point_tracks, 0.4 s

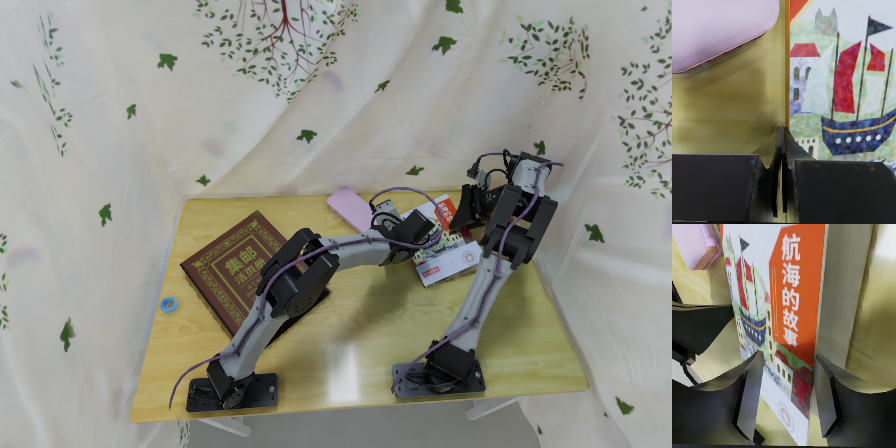R 335 2 1013, -65 27 71, 76 17 63, 44. L 187 68 1025, 17 -12 98, 87 -44 -21, 0. Camera 908, -3 -56 -83
0: (500.2, 212.1, 0.927)
1: (451.4, 222.9, 0.993)
2: (464.3, 226.8, 1.033)
10: (403.7, 257.6, 0.908)
11: (406.7, 247.1, 1.023)
12: (400.2, 250.1, 1.027)

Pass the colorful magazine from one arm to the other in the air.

0: (500.6, 211.5, 0.920)
1: (450.7, 221.1, 0.981)
2: (462.7, 225.4, 1.023)
10: (403.8, 258.0, 0.911)
11: (407.4, 248.1, 1.026)
12: (400.7, 251.1, 1.030)
